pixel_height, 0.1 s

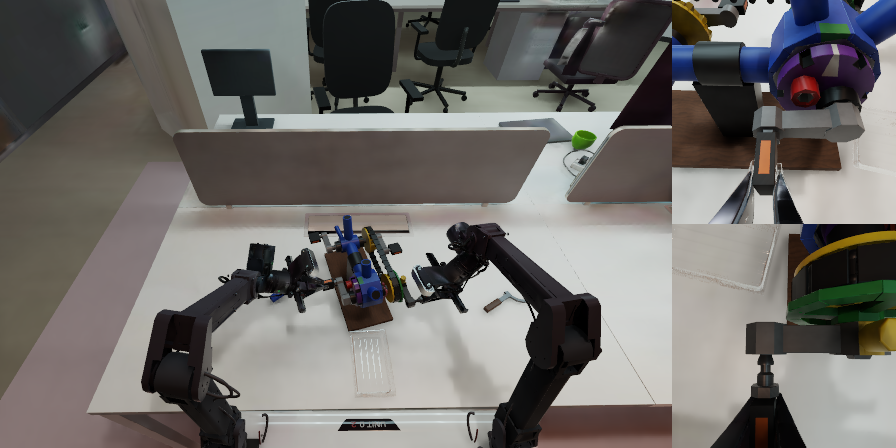R 236 760 429, -50 86 -13, -29 -3 96, 11. L -34 754 466, 84 49 24, 29 -2 -96, 11. Camera 890, 0 74 67, 100 0 0

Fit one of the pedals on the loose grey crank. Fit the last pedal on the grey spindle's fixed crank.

R425298130500500500489 L324285136500500500489
